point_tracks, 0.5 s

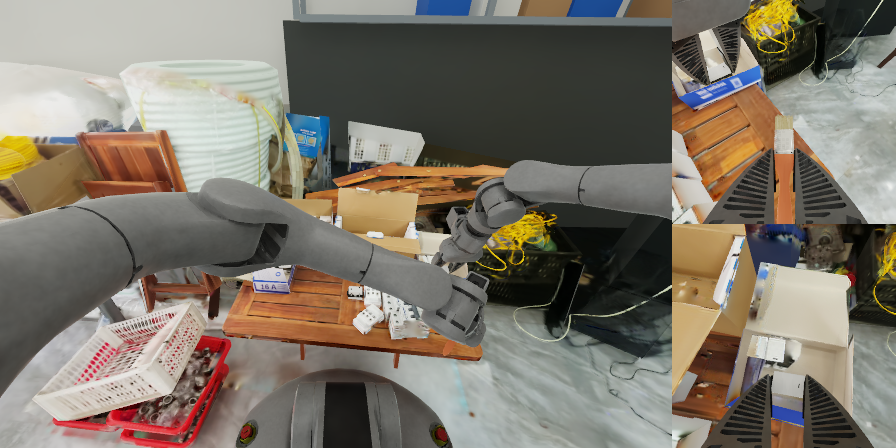R 326 140 836, -3 56 83, 100 -1 4, 43. L 313 257 680, 41 40 82, 75 37 -55, 25. Base. Camera 613, 1 -83 -56
0: (457.3, 250.9, 0.737)
1: (431.8, 269.6, 0.835)
2: (451.7, 269.2, 0.837)
10: (459.1, 321.2, 0.582)
11: (469.7, 331.6, 0.668)
12: (452.0, 321.3, 0.693)
base: (0.000, 0.000, 0.000)

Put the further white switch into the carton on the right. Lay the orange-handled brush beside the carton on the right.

0: (457.3, 250.9, 0.737)
1: (429.3, 269.7, 0.834)
2: (454.1, 269.2, 0.838)
10: (459.2, 321.6, 0.582)
11: (473.6, 334.5, 0.662)
12: (448.4, 319.5, 0.698)
